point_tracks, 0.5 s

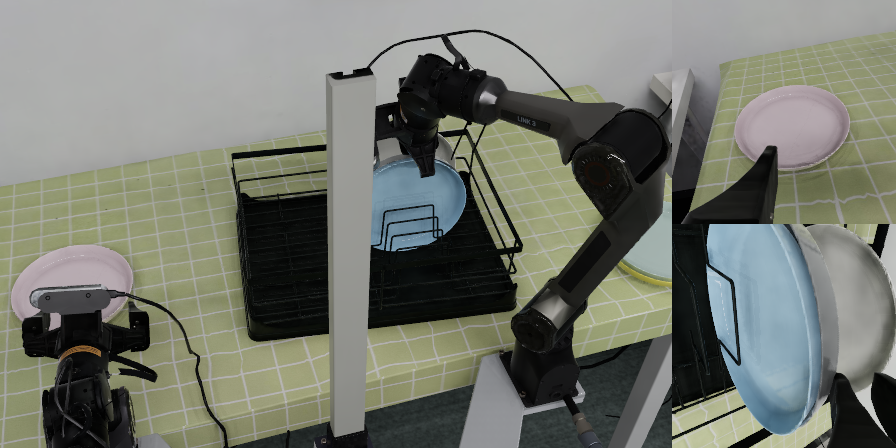R 113 -123 1220, 2 20 98, -20 -96 20, 18. L -326 119 1085, -22 -36 91, 97 -3 22, 100. Camera 957, 0 -73 -68
0: (418.1, 114.3, 1.102)
1: (414.8, 153.3, 1.216)
2: (409.3, 129.4, 1.224)
10: (84.1, 359.7, 0.975)
11: (136.5, 311.3, 1.098)
12: (41.6, 316.3, 1.071)

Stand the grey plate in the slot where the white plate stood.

0: (415.3, 108.1, 1.072)
1: (408.2, 149.1, 1.185)
2: (402.5, 123.9, 1.193)
10: (84.1, 359.6, 0.975)
11: (136.5, 311.2, 1.098)
12: (41.7, 316.3, 1.071)
